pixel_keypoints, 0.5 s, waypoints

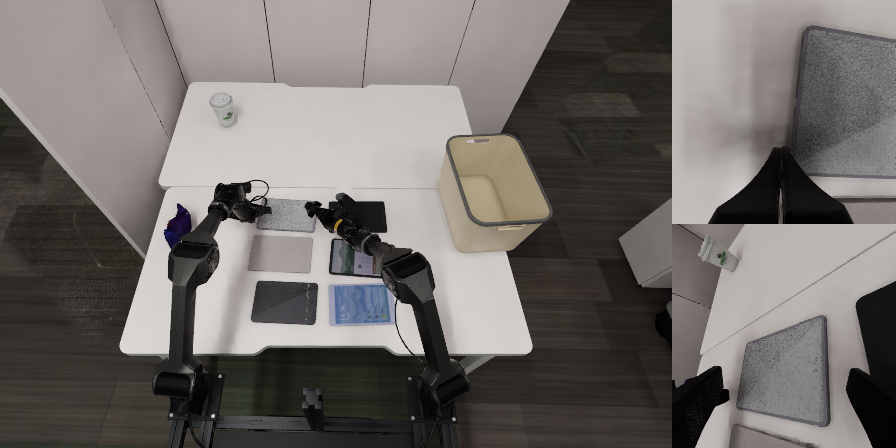R -54 -40 1230, -54 -35 77, 64 42 64, 95. L -283 -17 1269, 8 30 95, 100 -7 -6, 0. Camera 1096, 2 -54 -84

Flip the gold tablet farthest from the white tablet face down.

R511515459480495487513515468 L422505459434511467428510467
